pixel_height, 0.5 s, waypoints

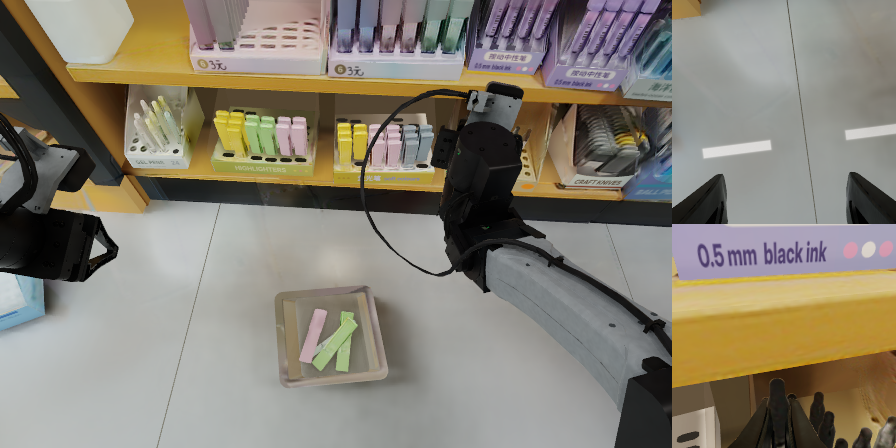R 210 413 440, 30 9 95, 95 -1 -30, 9. L -293 403 219, 8 91 40, 98 -1 -17, 59. Camera 678, 0 85 53, 100 0 0

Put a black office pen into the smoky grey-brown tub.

R457163264483484504494 L083246275500500500501
